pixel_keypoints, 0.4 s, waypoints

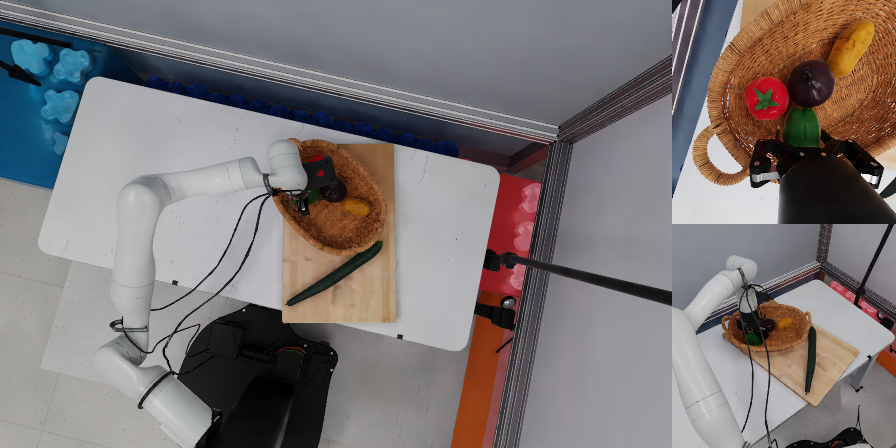R -107 -93 1298, 1 11 99, 24 97 -10, 89. Camera 1343, 0 -10 -99

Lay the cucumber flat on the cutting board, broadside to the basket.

R460439454
